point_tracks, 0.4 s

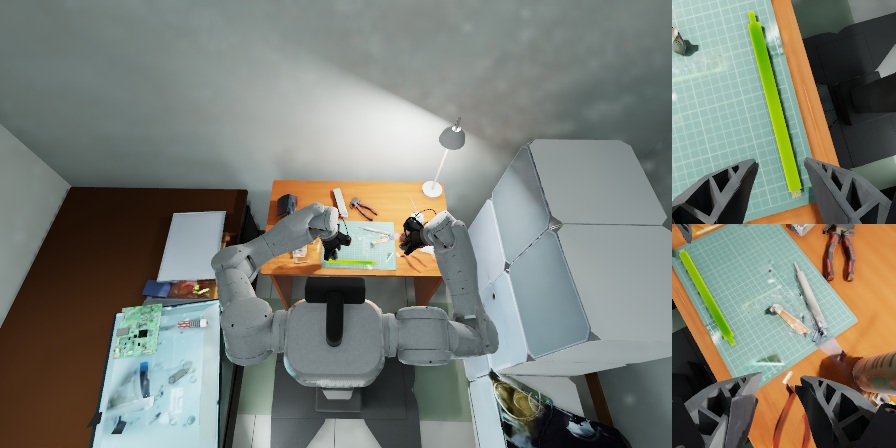R 255 71 1297, -36 19 91, 60 -70 39, 31. L 5 113 1349, 22 54 82, -29 83 -47, 34. Camera 1301, -2 -50 -87
0: (423.7, 238.1, 1.188)
1: (400.9, 248.1, 1.287)
2: (408.2, 238.2, 1.307)
10: (330.1, 237.5, 1.251)
11: (335.2, 259.3, 1.336)
12: (339.3, 247.1, 1.361)

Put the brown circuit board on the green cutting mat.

0: (423.6, 238.1, 1.188)
1: (400.8, 248.1, 1.287)
2: (408.2, 238.2, 1.307)
10: (315.5, 228.0, 1.259)
11: (314.2, 252.6, 1.341)
12: (328.7, 240.6, 1.365)
